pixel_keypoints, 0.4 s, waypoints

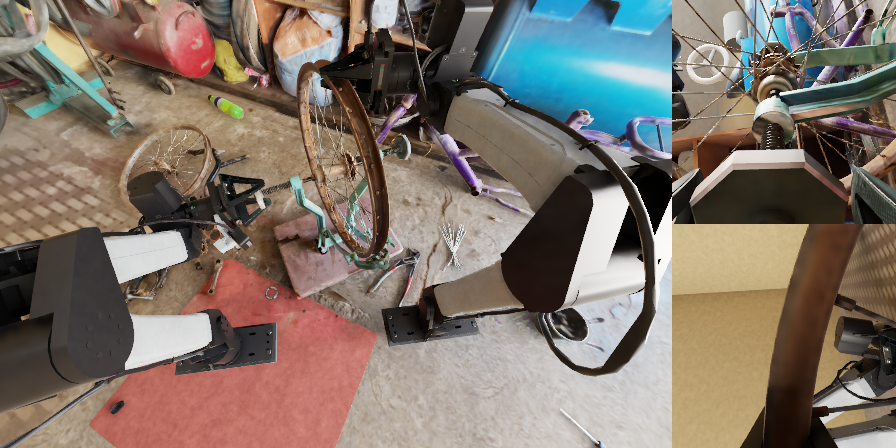R -11 -231 369, -100 4 -3, 0 54 84, 15. L -160 -64 506, 92 -33 21, -8 37 92, 76. Camera 790, 0 -51 -86

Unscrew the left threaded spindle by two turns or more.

R568278499493270517493290483 L369483499430467479422442525
